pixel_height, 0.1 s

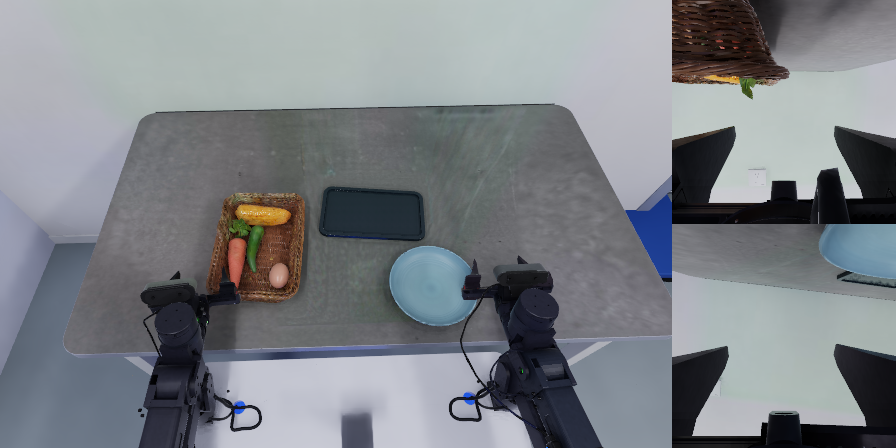R 340 758 419, 3 25 97, -99 12 0, 88. L -280 757 393, -10 24 97, -99 0 -10, 88. Camera 877, 0 83 56, 100 0 0

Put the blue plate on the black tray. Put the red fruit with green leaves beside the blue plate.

R496265115493501506493 L204272117491500499493
